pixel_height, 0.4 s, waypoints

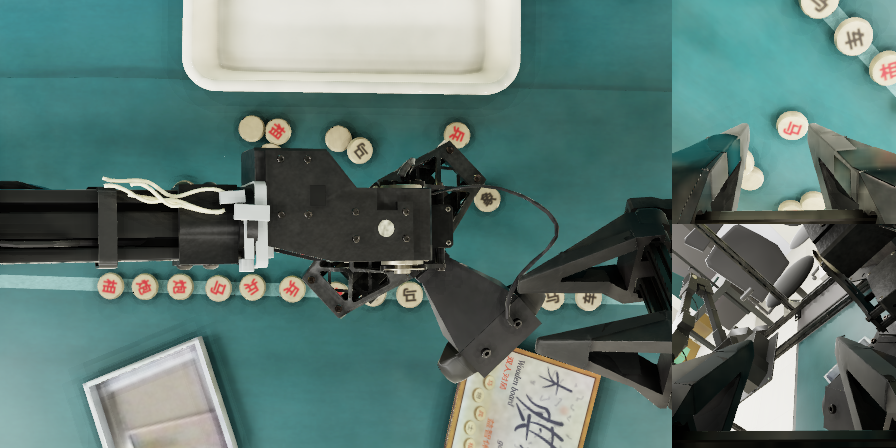R 129 588 -21, -100 0 -6, -4 71 71, 45. L 37 797 40, 0 100 4, -73 2 -68, 31. Camera 863, -1 100 5, 100 1 0

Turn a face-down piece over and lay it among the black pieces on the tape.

L342139044506530498501
